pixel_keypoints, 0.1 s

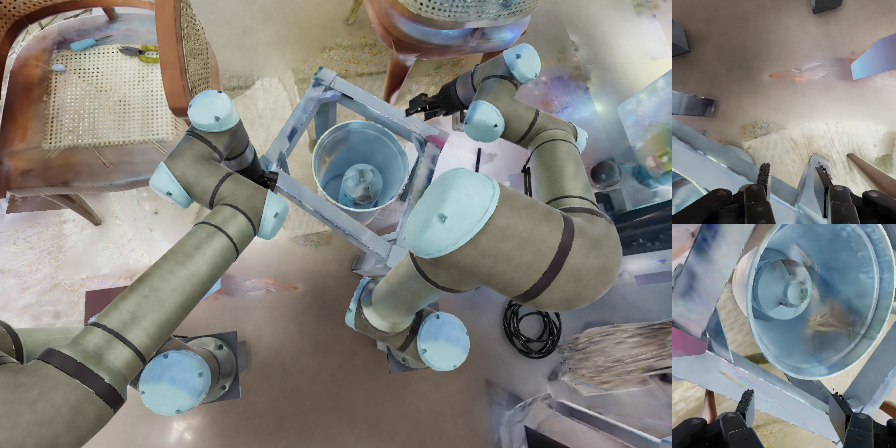R 221 -298 973, -47 5 88, -88 4 -48, 64. L -195 -81 885, 3 34 94, -99 -11 7, 39. Camera 1334, 7 -27 -96

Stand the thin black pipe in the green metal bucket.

R618310491596336494571329489 L408415500411449500432453500
